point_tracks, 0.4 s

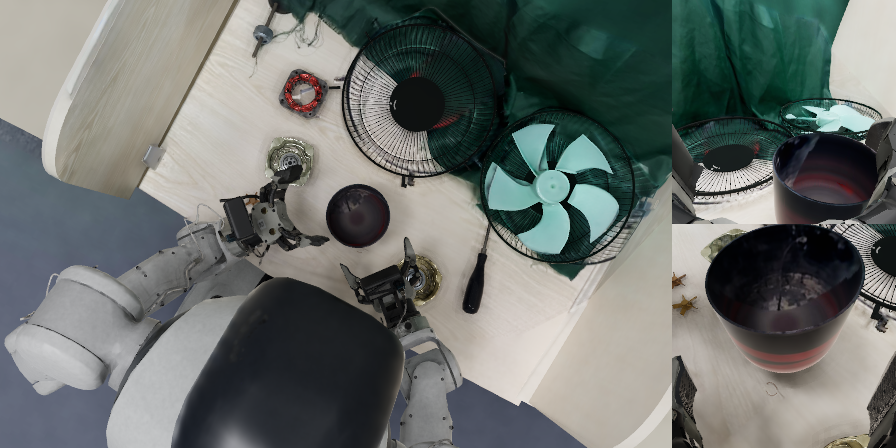R 66 45 1276, -37 -87 34, 92 -38 2, 119. L -35 -37 1198, 84 -36 -40, 36 93 -7, 120. Camera 1387, 0 -4 -100
0: (399.1, 309.2, 1.235)
1: (337.2, 263.9, 1.275)
2: (408.1, 234.3, 1.278)
10: (258.6, 227.3, 1.246)
11: (330.1, 240.5, 1.193)
12: (300.3, 164.0, 1.202)

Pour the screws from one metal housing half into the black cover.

0: (410.7, 303.1, 1.197)
1: (342.3, 259.0, 1.219)
2: (411.9, 229.8, 1.259)
10: (239.9, 227.7, 1.240)
11: (317.1, 240.4, 1.222)
12: (288.5, 165.4, 1.230)
